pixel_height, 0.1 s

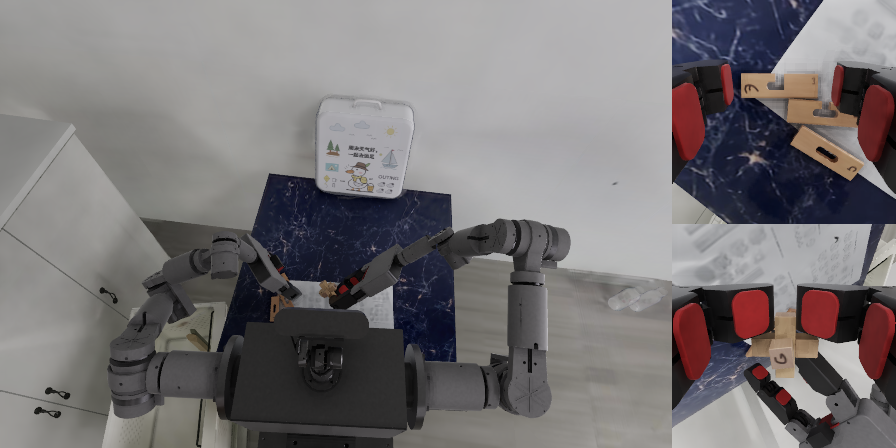R 0 1250 487, -69 71 -16, -32 -50 -81, 2. L -169 1289 573, 25 95 16, 50 1 -86, 106. Camera 1333, 1 84 54, 100 -1 0

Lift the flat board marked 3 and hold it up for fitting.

R333302081470534495498 L288281045500500499500
